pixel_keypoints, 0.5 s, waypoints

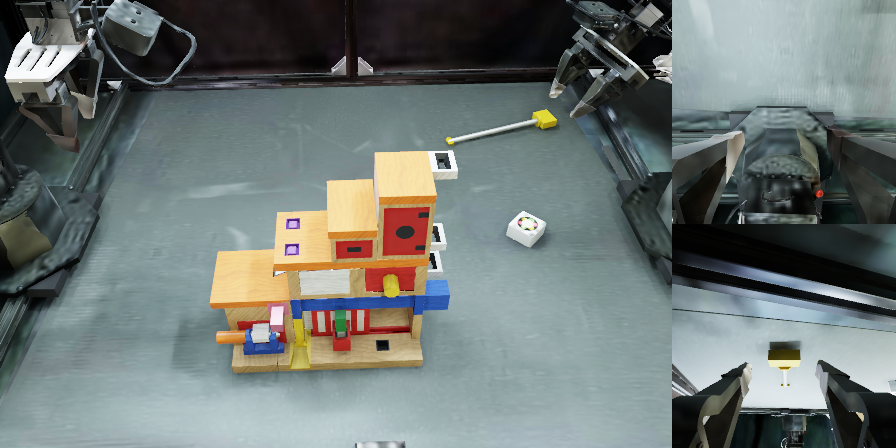R 386 -206 985, -62 67 40, 27 66 -70, 55. L -294 -112 670, 3 72 69, 0 69 -72, 59. Camera 586, -3 -72 -70

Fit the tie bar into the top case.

R769259517703325514724358518 L205205500233387498257325502
